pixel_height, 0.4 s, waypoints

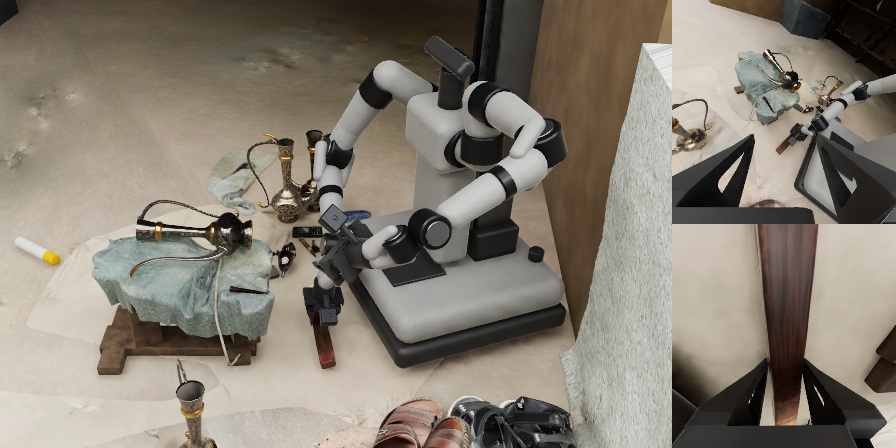R -42 1353 1520, -10 99 -1, -98 -10 -16, 43. L -13 893 1211, -61 43 67, 59 -33 74, 77. Camera 1393, 0 56 83, 100 0 0

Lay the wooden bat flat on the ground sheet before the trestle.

R321323034498499501457 L329251500500500500501
